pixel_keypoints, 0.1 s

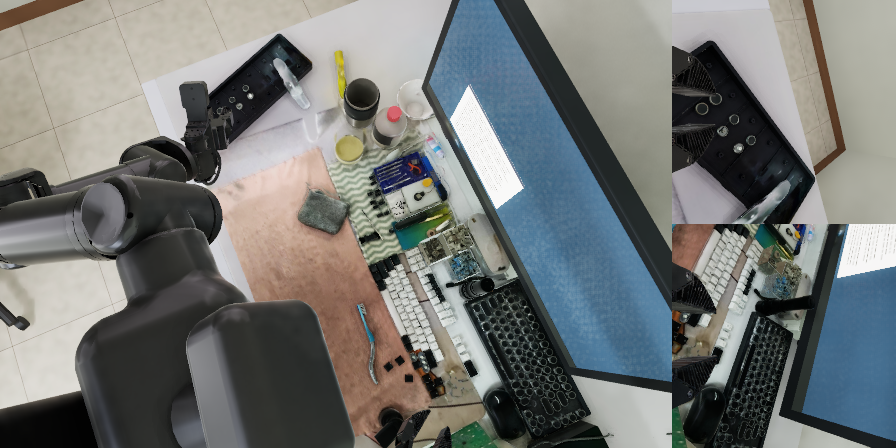R 180 372 913, 54 -48 69, 75 64 -14, 38. L -280 -261 1164, -5 -54 84, 100 -6 2, 26. Camera 1199, 0 -21 -98

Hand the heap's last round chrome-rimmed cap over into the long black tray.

R568869500584780500610817499 L372368490392337491370338490
